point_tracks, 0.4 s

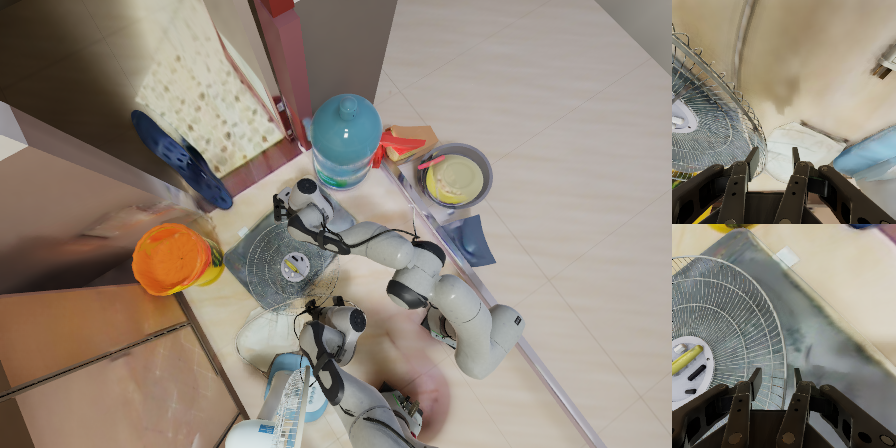R -216 -4 1143, -34 34 88, -14 -94 31, 44. L -123 394 1046, -54 28 79, 31 94 -11, 44. Camera 1191, 0 -17 -99
0: (294.4, 213.2, 1.038)
1: (290.1, 229.6, 1.133)
2: (288.9, 216.7, 1.153)
10: (321.1, 317.2, 0.951)
11: (309.5, 324.0, 1.043)
12: (305.0, 309.2, 1.050)

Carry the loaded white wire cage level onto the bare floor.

0: (292.3, 212.7, 1.044)
1: (287.7, 224.6, 1.146)
2: (287.3, 219.8, 1.153)
10: (319.2, 314.0, 0.965)
11: (306.4, 316.4, 1.059)
12: (304.6, 310.9, 1.061)
